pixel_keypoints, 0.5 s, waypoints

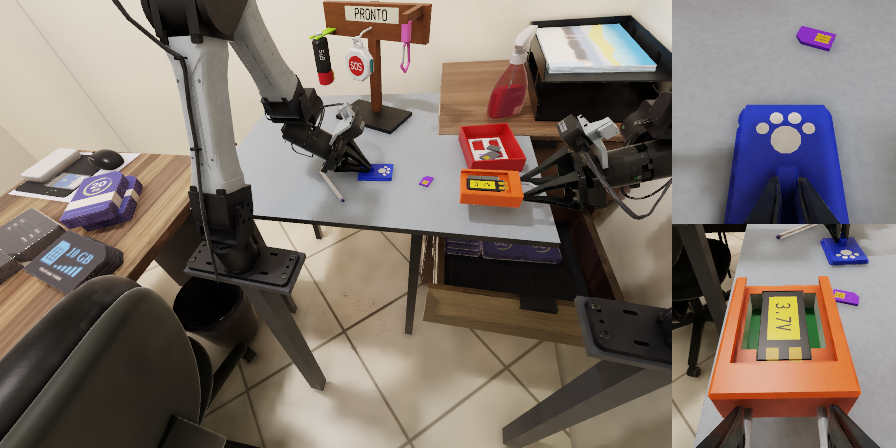R 334 -64 520, -82 19 54, 25 -73 63, 40. L 66 -134 696, 89 41 19, -21 74 -64, 9. Camera 438, -14 -67 -73

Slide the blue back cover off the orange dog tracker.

R786415500694451525693439476 L479366487525411480527392496
